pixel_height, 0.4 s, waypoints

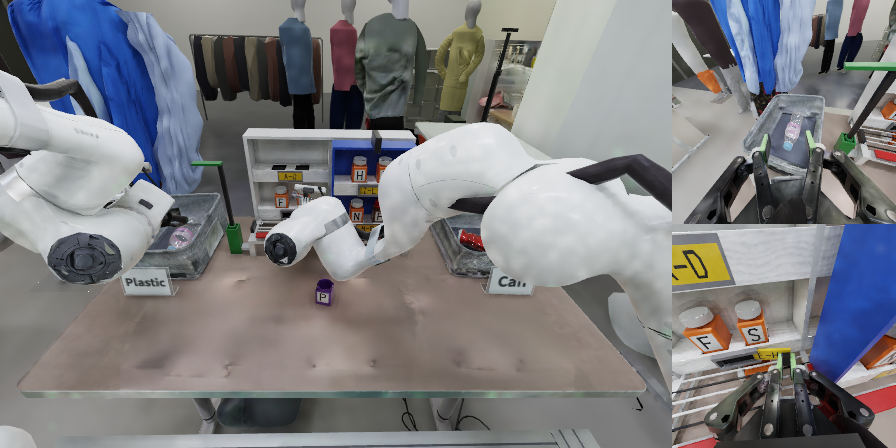R -49 482 750, 15 38 91, 99 -1 -16, 14. L -413 356 567, -35 35 87, 93 0 38, 59. Camera 561, 1 55 83, 100 -2 0

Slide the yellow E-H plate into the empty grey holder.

R313218080500488500486 L152213205500500500499
